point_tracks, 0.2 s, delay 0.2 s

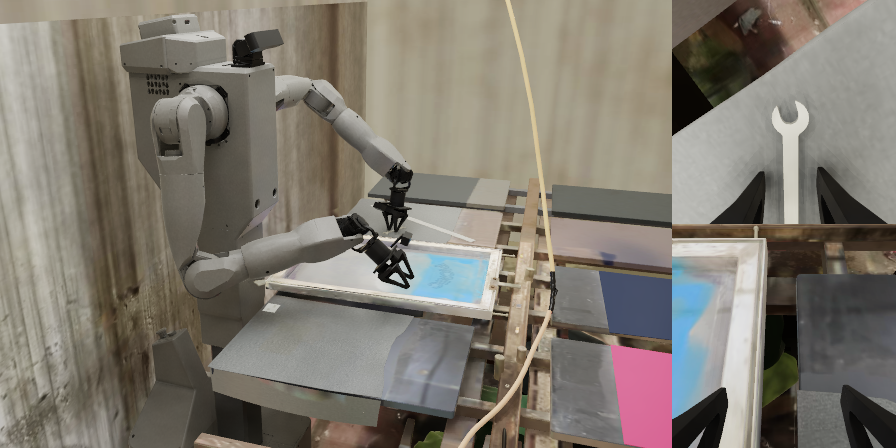R 203 158 1810, 73 69 1, -30 33 -90, 70. L 219 17 2461, -13 97 21, -64 -24 73, 31. Camera 873, 0 -94 -34
0: (376.8, 251.0, 1.809)
1: (410.8, 273.8, 1.850)
2: (404.5, 286.8, 1.769)
10: (397.7, 197.8, 2.436)
11: (388.3, 226.6, 2.480)
12: (397.7, 230.0, 2.443)

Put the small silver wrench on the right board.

0: (376.8, 251.5, 1.807)
1: (410.8, 274.2, 1.849)
2: (404.6, 287.3, 1.767)
10: (397.8, 198.7, 2.437)
11: (388.6, 227.7, 2.480)
12: (397.7, 230.9, 2.444)
